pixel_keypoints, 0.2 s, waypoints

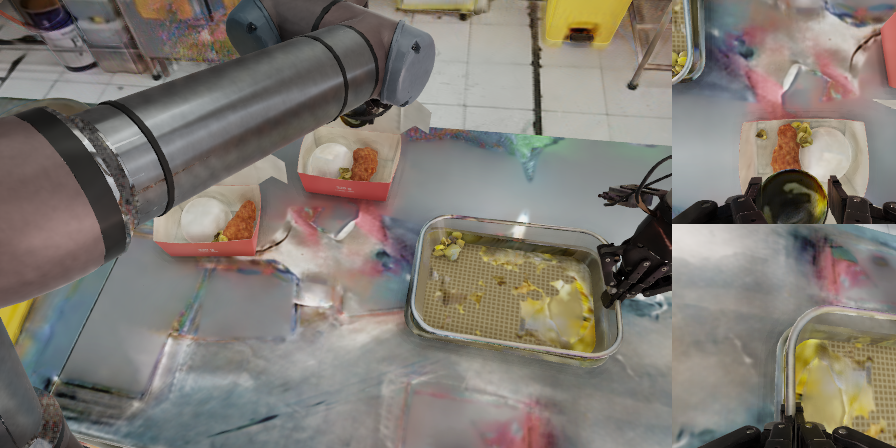R 402 108 722, -22 71 67, -96 -28 -3, 4. L 28 -180 809, 12 46 88, -97 -15 21, 56. Camera 769, -9 -54 -83

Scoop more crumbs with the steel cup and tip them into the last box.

R828527499779612499767607499 L522272502517350497539353507
